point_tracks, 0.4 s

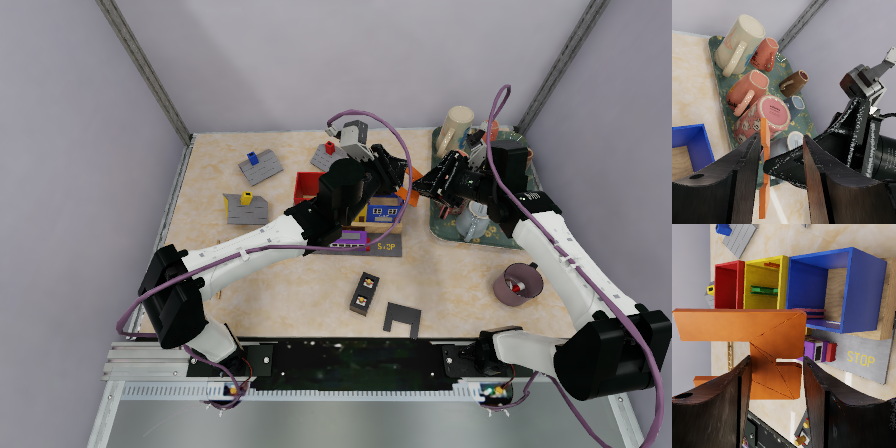R 194 -85 762, -56 -33 76, 67 35 65, 37. L 130 -128 697, 57 -70 44, 65 5 -76, 30. Camera 863, -3 -50 -87
0: (465.6, 201.7, 0.671)
1: (414.2, 181.7, 0.744)
2: (426.8, 192.2, 0.781)
10: (368.0, 201.4, 0.645)
11: (407.7, 162.1, 0.678)
12: (388.8, 164.2, 0.716)

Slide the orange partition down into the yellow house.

0: (465.6, 201.6, 0.671)
1: (418.4, 185.2, 0.756)
2: (422.9, 188.9, 0.769)
10: (376.5, 197.0, 0.668)
11: (414.7, 160.8, 0.705)
12: (395.8, 162.6, 0.742)
